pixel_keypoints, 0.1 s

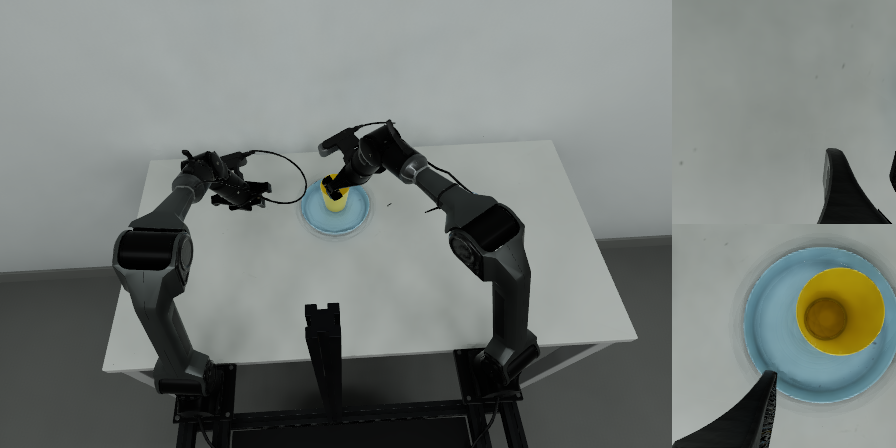R 30 -99 973, -22 21 95, 81 -51 30, 99. L -199 -50 1020, 28 28 92, 95 -21 -23, 30. Camera 940, -1 -52 -85

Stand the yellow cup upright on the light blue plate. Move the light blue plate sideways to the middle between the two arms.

done
